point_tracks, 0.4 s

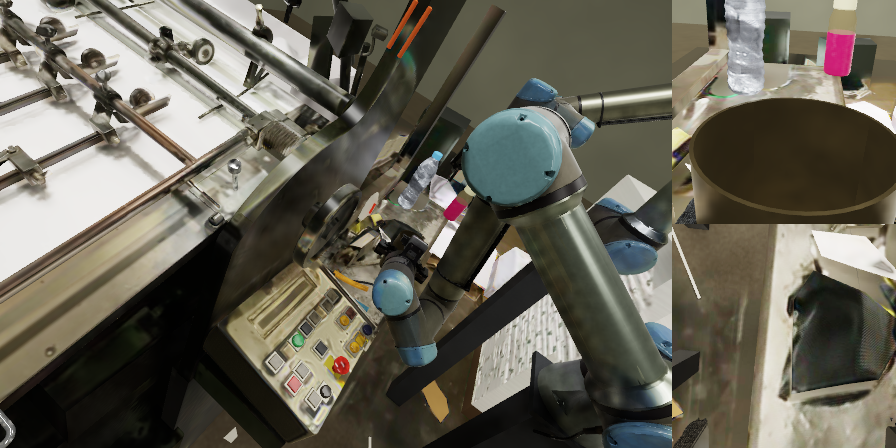R 372 -102 1017, -38 70 60, -82 -56 12, 88. L 182 79 937, 26 -18 95, 82 56 -12, 79. Camera 479, 39 -70 -60
0: (490.1, 155.5, 0.945)
1: (479.3, 199.0, 1.011)
2: (447.5, 179.0, 1.024)
10: (399.7, 266.1, 0.823)
11: (419.0, 263.7, 0.931)
12: (388.3, 242.7, 0.943)

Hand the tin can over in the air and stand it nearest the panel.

0: (500.4, 149.1, 1.043)
1: (489.8, 189.2, 1.109)
2: (460.7, 170.9, 1.122)
10: (394.5, 273.4, 0.835)
11: (408.1, 266.0, 0.946)
12: (389.9, 253.5, 0.953)
